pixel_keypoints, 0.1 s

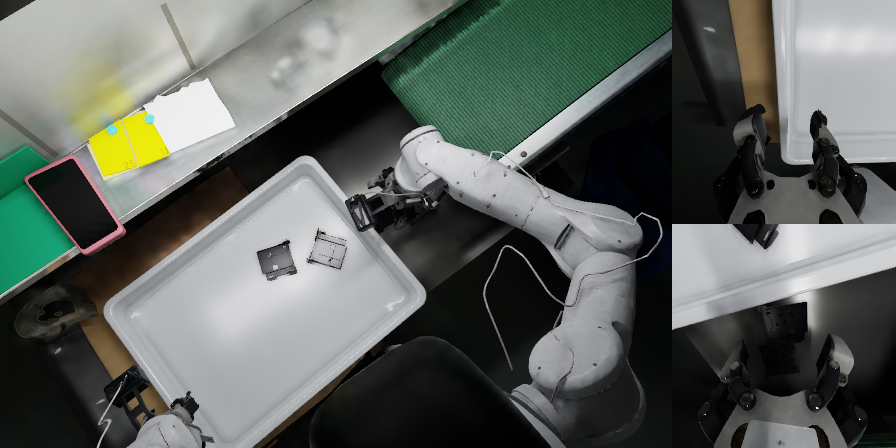R 110 -38 1294, -23 33 92, -42 -88 21, 101. L -303 351 1140, -16 2 99, 78 -61 14, 58. Camera 1305, 0 -23 -97

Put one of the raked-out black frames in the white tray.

R570442500563513499538436501 L333807500358756500322800500
